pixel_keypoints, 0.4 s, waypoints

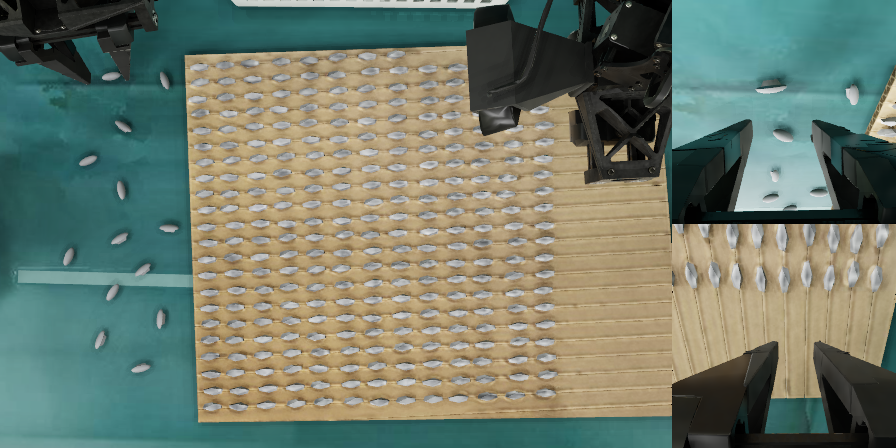R 214 -103 610, 4 5 100, -4 -100 5, 14. L -216 -149 661, 12 35 93, 99 -13 -8, 29. Camera 686, -3 -5 -100

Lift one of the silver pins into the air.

R803260486747342489744290489 L198123506287244502241260498
